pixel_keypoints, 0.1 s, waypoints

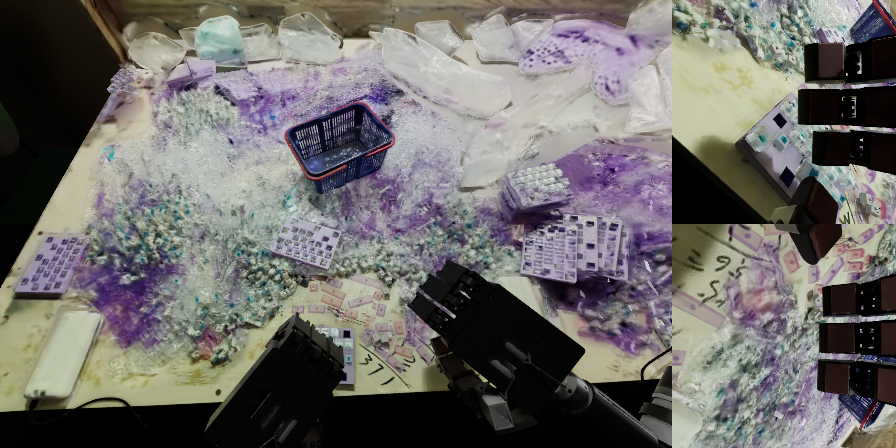R 168 172 501, -86 28 43, -8 -90 43, 36, tips -22 92 161, -34 129 158, -38 149 132, -40 167 106. L -39 250 510, 83 19 53, 7 90 -43, 13, tips -19 -100 155, -30 -117 137, -41 -127 106, -39 -146 81. Camera 619, 2 -53 -85

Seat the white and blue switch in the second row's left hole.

R673631500599671502593625498i500500500m500500500r500500500 L412717508479720507479695502t498501501i500499501m500500500r500499501
